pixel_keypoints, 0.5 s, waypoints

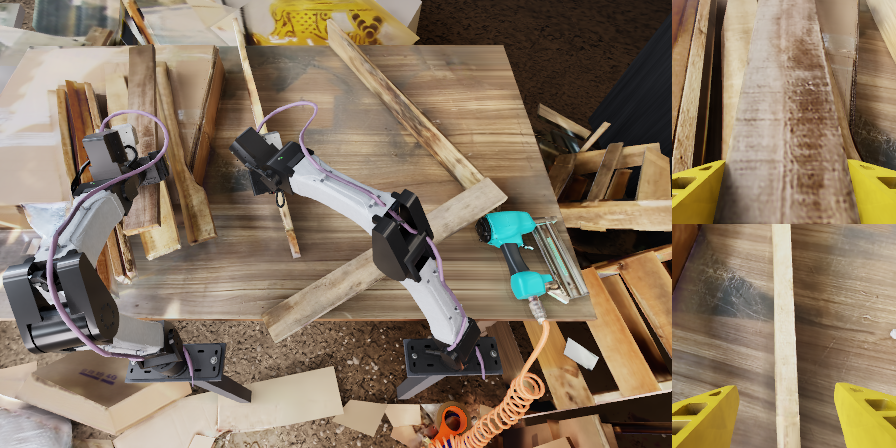R -144 -111 907, -16 -11 98, 96 -25 13, 59. L -459 -142 892, -22 -38 90, 96 -24 13, 70. Camera 903, -1 -50 -87

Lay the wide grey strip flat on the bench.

R462425504442435503477421504 L316421515338399510318405517
